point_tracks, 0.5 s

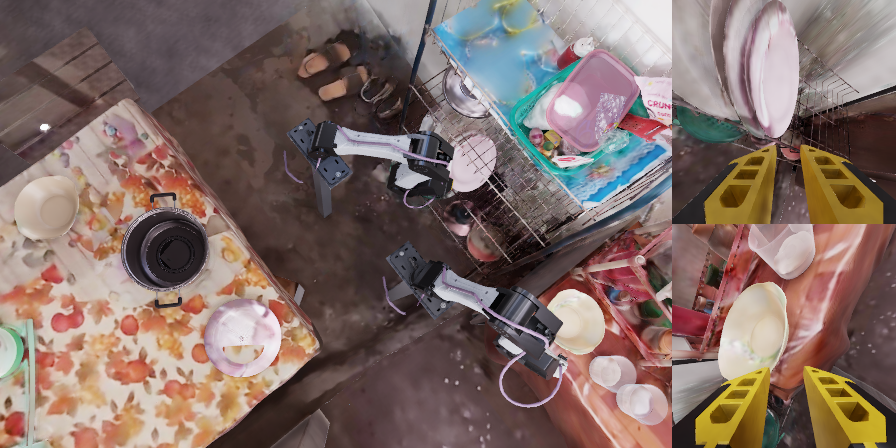R 583 328 1368, 72 6 69, -41 83 37, 33. L 363 -144 1617, 74 -19 64, 66 35 -66, 23. Camera 1683, 0 -20 -98
0: (524.8, 346.1, 1.285)
1: (549.9, 334.0, 1.358)
2: (539.0, 348.2, 1.378)
10: (422.9, 185.5, 1.540)
11: (451.0, 182.4, 1.602)
12: (440.5, 178.6, 1.631)

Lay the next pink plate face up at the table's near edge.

0: (524.8, 347.5, 1.289)
1: (550.4, 335.3, 1.360)
2: (538.5, 348.7, 1.383)
10: (419.1, 183.9, 1.556)
11: (445.7, 179.9, 1.624)
12: (435.1, 176.0, 1.650)
